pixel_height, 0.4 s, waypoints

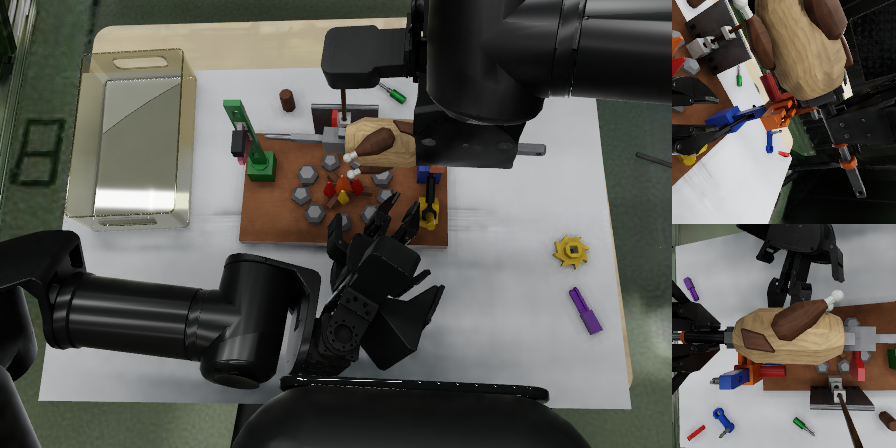R 101 595 269, 9 99 -7, 11 6 99, 12. L 40 712 232, 40 35 85, 84 24 -50, 20. Camera 821, -6 96 29, 100 6 0

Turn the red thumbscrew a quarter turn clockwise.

R437145198504491493488 L401209108500500500501
